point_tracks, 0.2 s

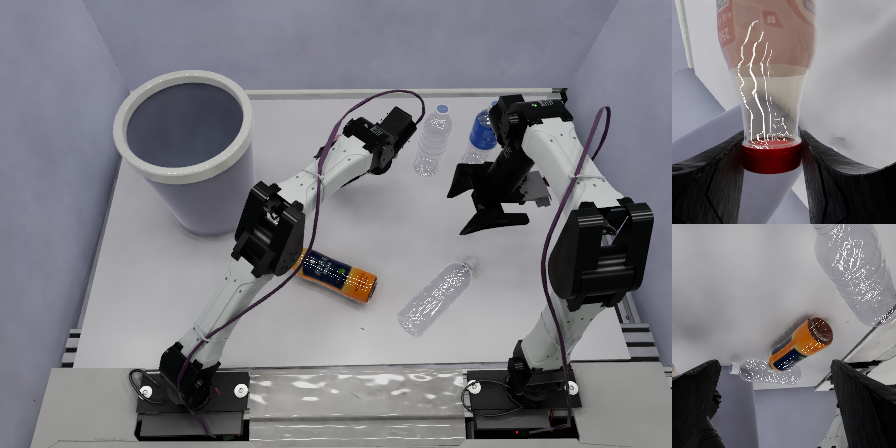R 244 -23 931, -18 57 80, 13 82 -55, 86. L -25 -132 1053, -38 -15 91, 37 88 30, 40. Camera 964, 0 -49 -87
0: (489.0, 171.6, 0.835)
1: (454.6, 190.7, 0.960)
2: (469.4, 235.0, 0.902)
10: (346.6, 165.8, 0.943)
11: (329.6, 176.0, 1.062)
12: (319.5, 151.1, 1.044)

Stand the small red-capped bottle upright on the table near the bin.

0: (471.7, 192.0, 0.820)
1: (445.9, 208.5, 0.948)
2: (466.8, 253.7, 0.891)
10: (334.9, 147.1, 0.914)
11: (316.3, 155.8, 1.029)
12: (313.1, 137.1, 1.020)
